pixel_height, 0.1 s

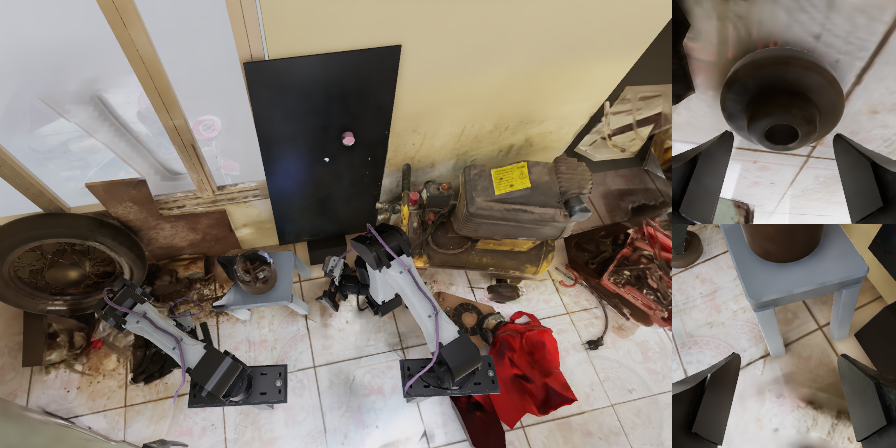R -28 1196 414, -89 38 24, 28 5 96, 87. L -429 1365 229, -2 100 6, 92 -1 39, 87. Camera 1413, 1 89 46, 100 -1 0

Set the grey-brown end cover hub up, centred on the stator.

R323286217500500500501 L197357040501500502500
